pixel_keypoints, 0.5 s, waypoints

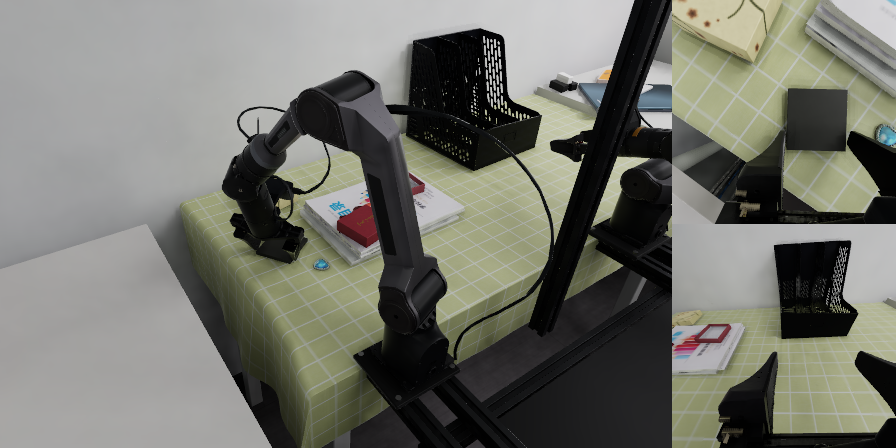R 508 -180 1068, -54 -17 83, 83 -28 48, 100. L -120 46 983, 14 57 81, 93 22 -31, 80. Camera 631, 0 -81 -58

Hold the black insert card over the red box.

R791378500 L424483500459543503421528498
